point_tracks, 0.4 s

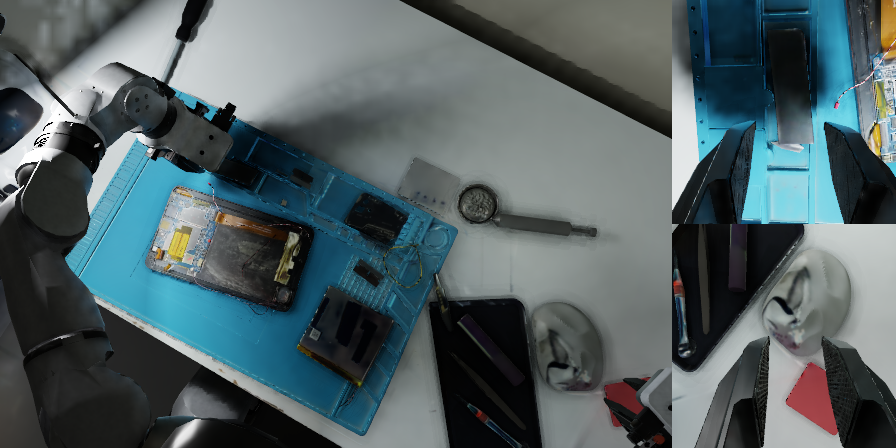R 316 190 729, -40 -27 88, 75 -65 14, 27. L -164 -88 853, 34 27 90, -50 87 -8, 37. Camera 861, 0 -19 -98
0: (720.5, 458.3, 0.624)
1: (607.0, 410.4, 0.726)
2: (636.2, 381.0, 0.733)
10: (154.5, 117.3, 0.745)
11: (197.8, 175.1, 0.850)
12: (220.2, 137.3, 0.855)

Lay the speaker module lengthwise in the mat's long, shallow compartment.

0: (720.4, 458.4, 0.624)
1: (606.9, 410.5, 0.726)
2: (636.0, 381.2, 0.733)
10: (148.3, 116.7, 0.721)
11: (193.7, 177.4, 0.826)
12: (217.4, 139.3, 0.830)
